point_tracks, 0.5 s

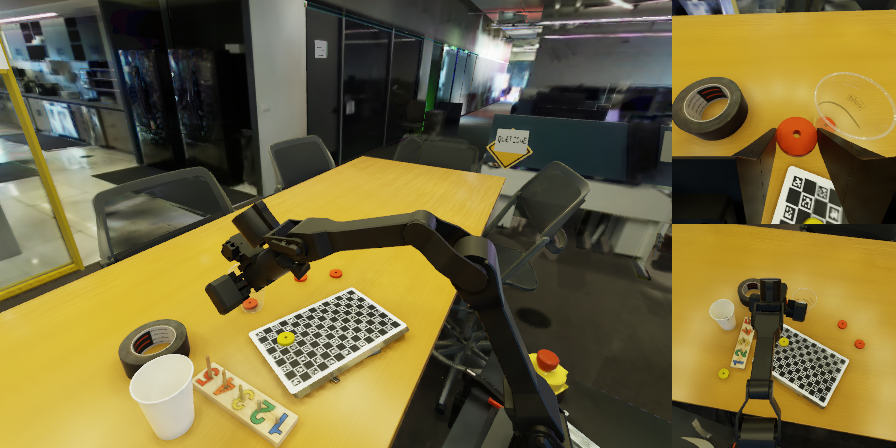R -203 132 683, -63 42 65, 56 -34 76, 33. Camera 542, 3 -91 -42
0: (267.2, 268.1, 0.605)
1: (228.9, 293.5, 0.663)
2: (248.6, 281.2, 0.703)

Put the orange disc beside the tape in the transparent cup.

0: (277.1, 236.4, 0.675)
1: (245.2, 264.1, 0.736)
2: (258.7, 256.4, 0.768)
